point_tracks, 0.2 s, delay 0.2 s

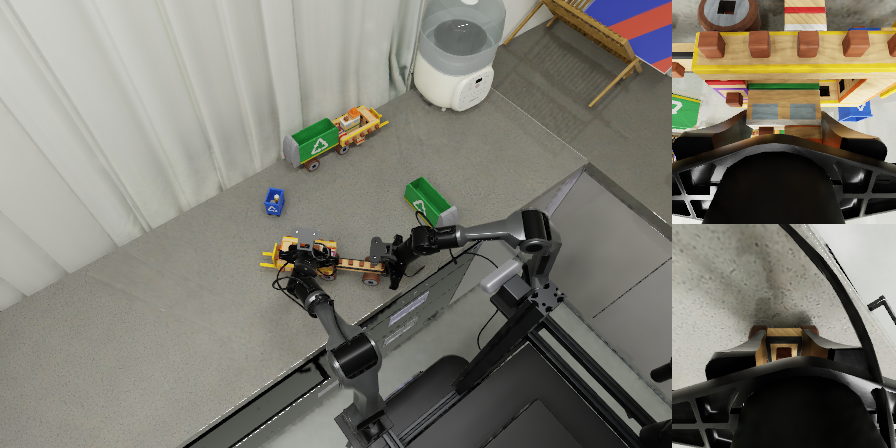R 146 127 1378, -35 45 82, -14 84 -52, 31. L -69 70 1345, 12 -32 94, -99 -11 9, 63. Camera 1302, 0 -52 -85
0: (405.8, 251.1, 1.280)
1: (387.1, 260.0, 1.392)
2: (385.5, 275.7, 1.365)
10: (303.7, 265.8, 1.232)
11: (297.3, 247.0, 1.349)
12: (326.2, 250.4, 1.341)

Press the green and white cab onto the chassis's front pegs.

0: (417.8, 231.5, 1.297)
1: (397.6, 245.5, 1.402)
2: (396.9, 251.4, 1.392)
10: (316.5, 244.1, 1.249)
11: (316.6, 226.3, 1.362)
12: (331.1, 228.4, 1.358)
